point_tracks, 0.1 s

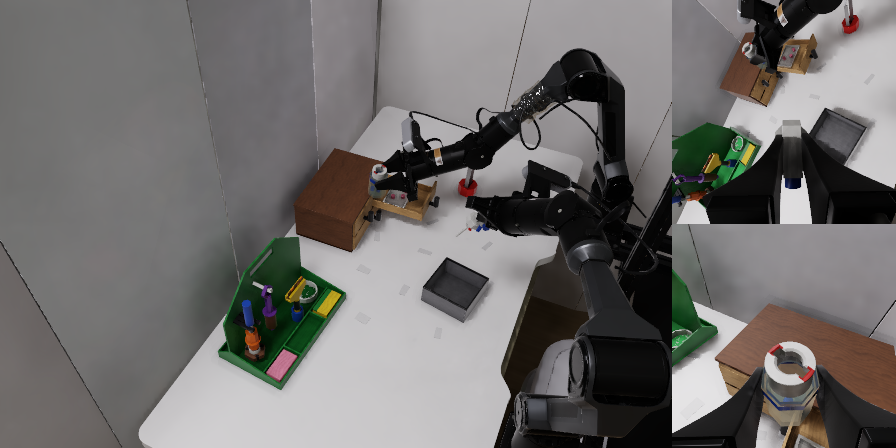R 97 -104 1346, -92 24 31, 0 -79 61, 40. L 267 -15 1057, -33 -2 94, 90 29 32, 14. Camera 1046, 0 -70 -71
0: (430.9, 163.4, 1.309)
1: (379.9, 188.0, 1.328)
2: (378.6, 168.1, 1.364)
10: (530.1, 216.0, 0.943)
11: (494.6, 218.1, 1.062)
12: (478.9, 212.4, 1.051)

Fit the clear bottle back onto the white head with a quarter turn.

0: (438.8, 170.3, 1.285)
1: (387.2, 195.2, 1.297)
2: (383.4, 176.9, 1.323)
10: (530.0, 216.1, 0.944)
11: (491.3, 216.9, 1.060)
12: (482.1, 213.6, 1.053)
